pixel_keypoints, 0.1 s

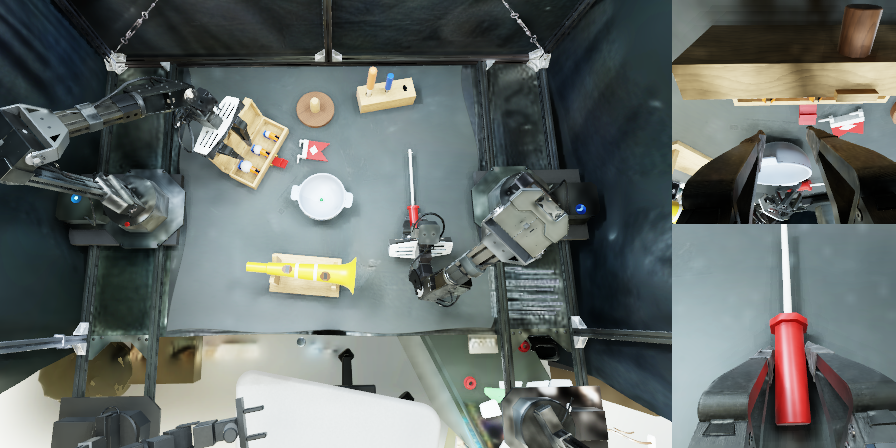R 201 -16 1073, -3 -78 62, 100 -3 1, 22. L -225 -181 1018, 33 36 87, 43 -88 20, 32. Camera 1058, 1 -21 -98

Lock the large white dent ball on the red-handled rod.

R584548500573491500581491500 L385361511416387512406413513
